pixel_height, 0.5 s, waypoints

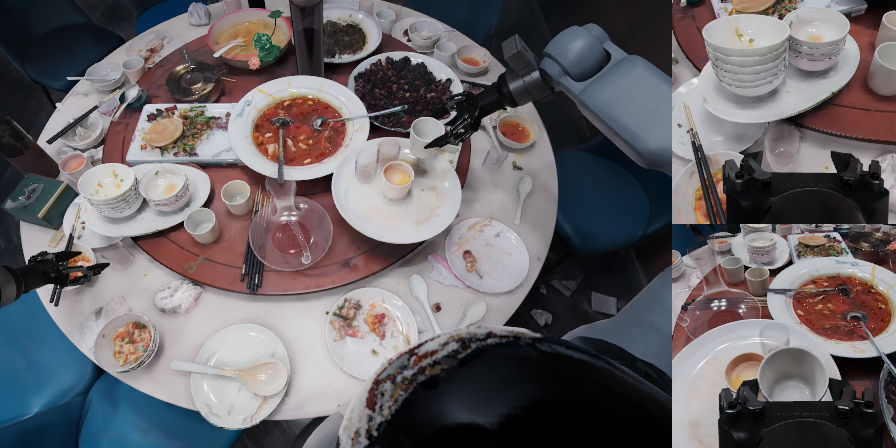R 201 622 583, -70 71 6, 9 0 100, 73. L -543 766 345, 23 76 61, 93 0 -36, 76. Camera 886, 0 87 49, 100 0 0

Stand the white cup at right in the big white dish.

R426136256500500500483 L089259110500500500499
